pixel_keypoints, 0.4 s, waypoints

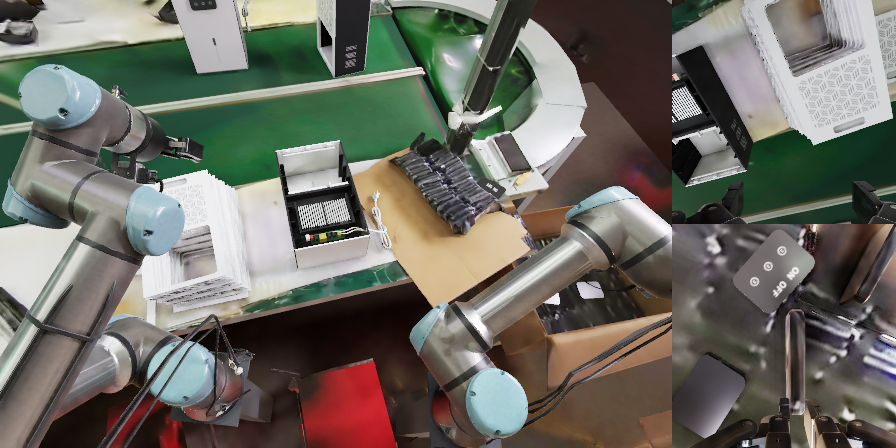R 858 137 1342, -2 50 86, -57 -71 40, 16. L -320 -138 753, 4 4 100, -99 -10 4, 88. Camera 1000, 1 -50 -87

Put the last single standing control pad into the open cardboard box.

R759534498745564497734548500
